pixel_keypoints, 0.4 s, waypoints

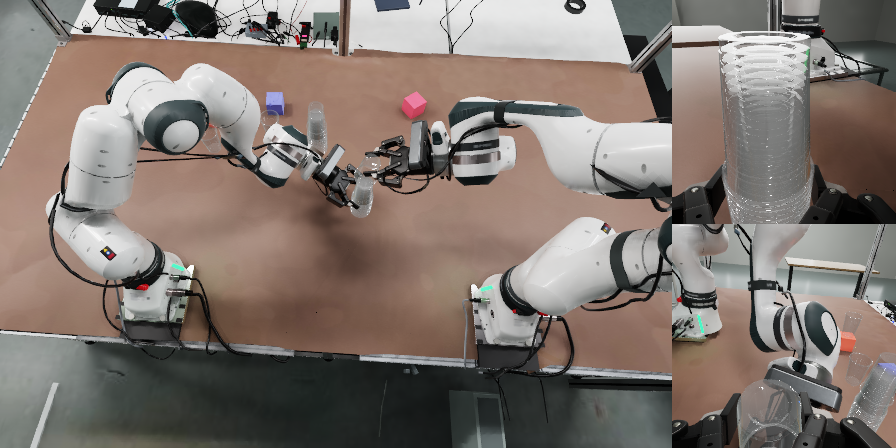R 87 -160 983, -91 1 41, 12 -95 28, 54. L 85 -81 1175, 81 57 15, -49 80 -35, 69. Camera 1124, 1 -39 -92

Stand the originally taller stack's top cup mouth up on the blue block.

R579405488533426488535393485 L496430500521476501531449498
